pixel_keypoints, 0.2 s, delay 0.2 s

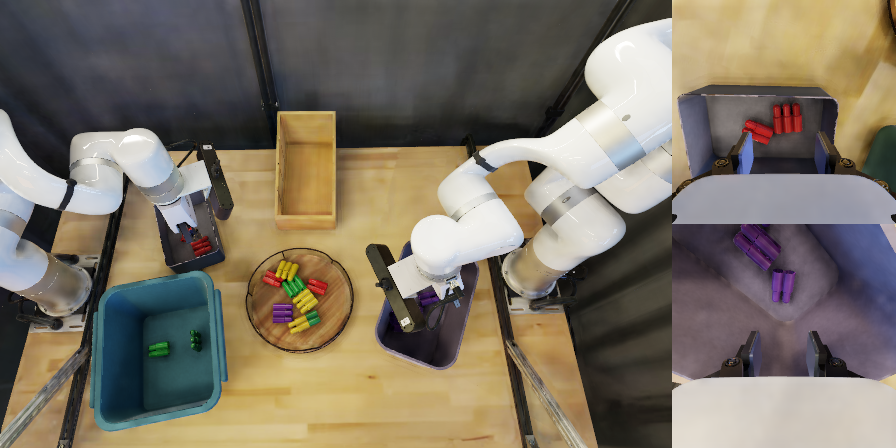R 218 118 902, 25 32 91, -39 -83 40, 41. L -326 3 977, 1 43 90, 37 84 -40, 59. Camera 991, -1 -43 -90

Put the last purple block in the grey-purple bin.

R584554444591603449578557454 L336459488360522488351475491
